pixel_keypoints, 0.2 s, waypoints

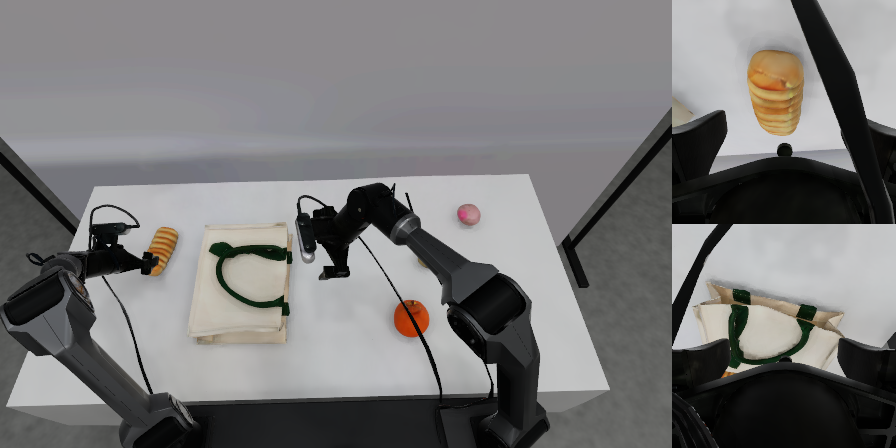R -34 62 872, -41 45 79, 19 89 -41, 98. L -513 87 1051, 10 0 99, -99 -11 10, 98. Camera 994, -2 -56 -82

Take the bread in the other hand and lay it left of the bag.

R508506500480504501489585498 L272558497280547498326555496
